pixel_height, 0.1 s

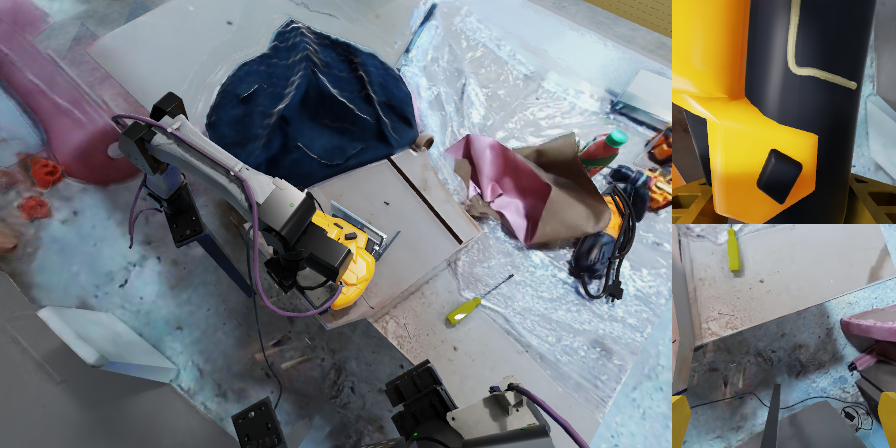R 135 460 -33, 42 88 21, 47 -1 -88, 93. L -76 666 218, -3 100 -5, -73 -6 -68, 49. Camera 776, 0 89 45, 100 0 0

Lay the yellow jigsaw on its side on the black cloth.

L299265153503501497460
